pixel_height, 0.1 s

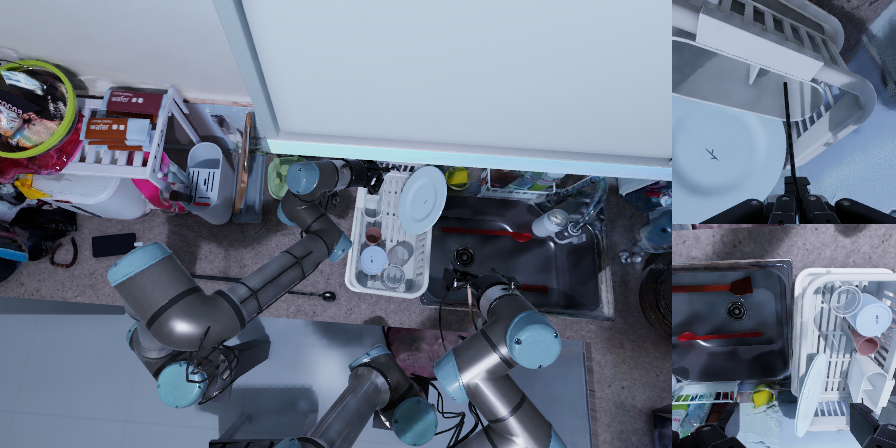R 308 858 103, 4 89 46, -99 -2 12, 88. L 140 1020 407, 74 60 30, -34 -6 94, 4. Camera 1472, 0 97 24, 100 0 0

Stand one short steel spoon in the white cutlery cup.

L383174429500500500496
